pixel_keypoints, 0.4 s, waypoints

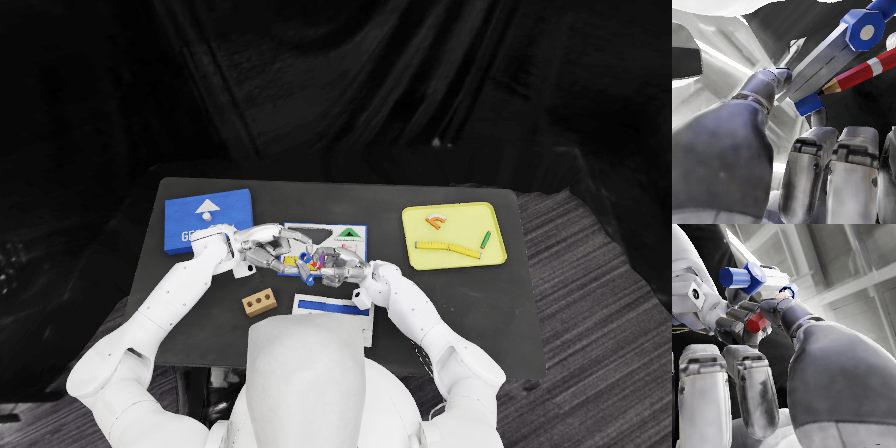R -41 106 972, -63 13 -76, 73 45 -53, 11, tips -40 -87 194, -40 -104 194, -22 -77 99, -3 -78 93, 16 -85 82. L -79 83 896, 82 56 -14, 57 -75 33, 36, tips -50 71 198, -51 117 198, -28 75 100, -8 77 94, 9 86 86. Camera 1154, 0 -43 -90

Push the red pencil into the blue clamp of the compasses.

R511548481477558476483564482t500501500i500500500m500500500 L423511500471543498458568501t500500500i500500500r500500500l500500500
